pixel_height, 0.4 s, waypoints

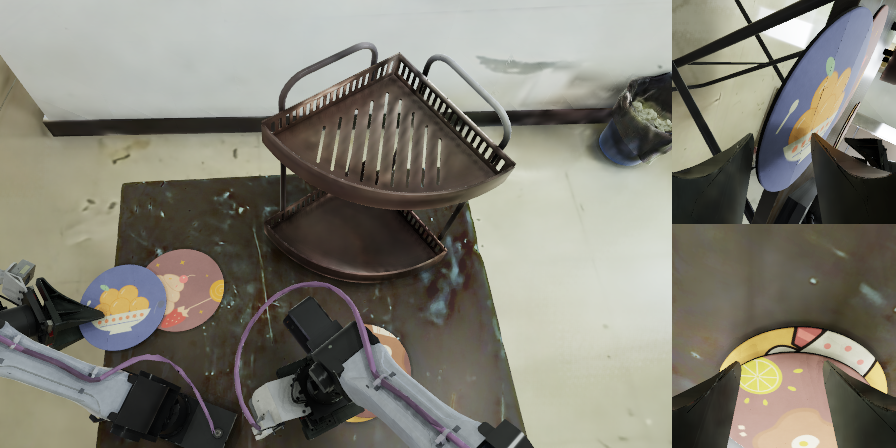R 37 861 98, -25 95 -20, -46 6 88, 62. L -386 899 228, 68 55 48, 42 -83 36, 43. Camera 895, 5 90 43, 100 -6 0

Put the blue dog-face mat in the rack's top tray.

R319395026502498508500 L087315018502501504457
